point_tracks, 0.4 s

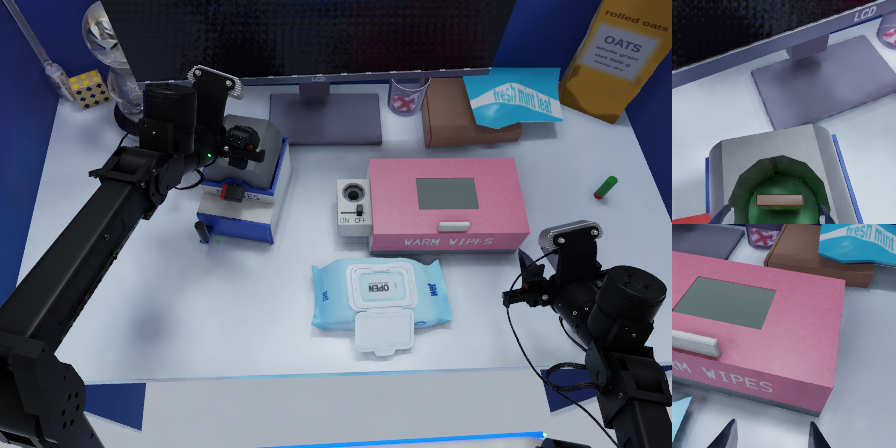R 296 43 769, -21 -54 81, 97 -19 13, 35. L -162 -144 803, 26 -36 89, 94 32 -14, 42. Camera 851, 2 -46 -89
0: (582.4, 307.2, 0.671)
1: (517.0, 256.7, 0.765)
2: (551.0, 249.6, 0.773)
10: (192.2, 149.8, 0.695)
11: (250.0, 137.6, 0.798)
12: (213.7, 125.7, 0.807)

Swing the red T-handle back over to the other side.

0: (582.4, 307.2, 0.671)
1: (517.0, 256.7, 0.765)
2: (551.0, 249.5, 0.773)
10: (180.3, 163.9, 0.691)
11: (240.6, 138.3, 0.785)
12: (204.3, 136.2, 0.802)
